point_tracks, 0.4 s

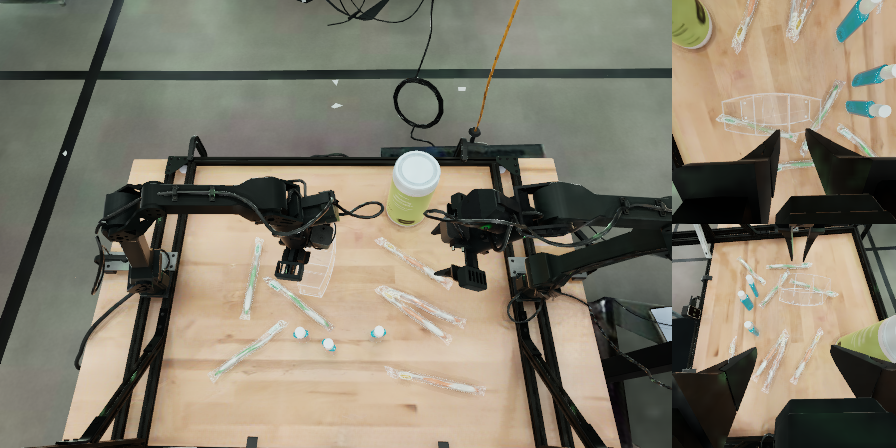R 202 55 827, -55 33 77, 3 -91 42, 80. L -67 60 939, 20 43 88, -19 90 -40, 27. Camera 1035, -2 -42 -91
0: (490.1, 232.7, 0.735)
1: (440.9, 276.4, 0.806)
2: (437.5, 228.6, 0.847)
10: (290.0, 228.2, 0.833)
11: (303.6, 260.9, 0.929)
12: (308.1, 241.5, 0.948)

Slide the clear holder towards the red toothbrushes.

0: (490.2, 232.7, 0.735)
1: (440.9, 276.4, 0.806)
2: (437.5, 228.6, 0.847)
10: (296.0, 238.7, 0.879)
11: (308.5, 268.7, 0.975)
12: (312.8, 250.2, 0.993)
